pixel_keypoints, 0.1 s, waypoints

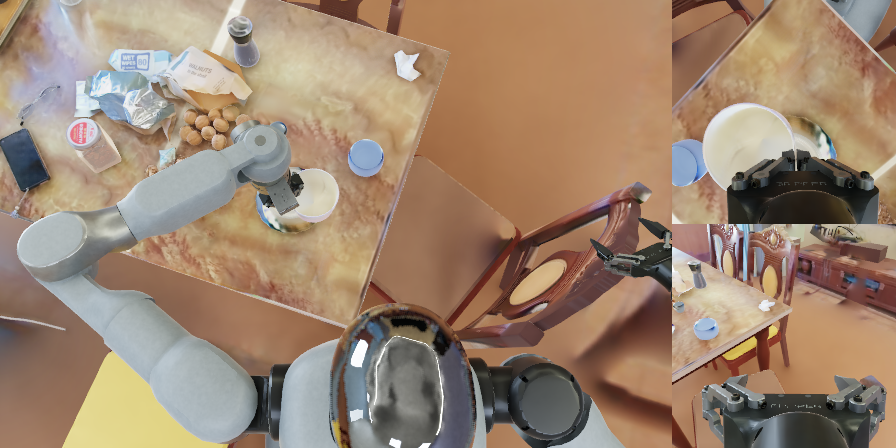R 525 8 1085, -31 -54 78, 92 -38 10, 102. L -99 -44 1264, 11 25 96, -88 48 -2, 4. Camera 1337, 0 -31 -95

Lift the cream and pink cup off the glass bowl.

L479480493483504494491499494
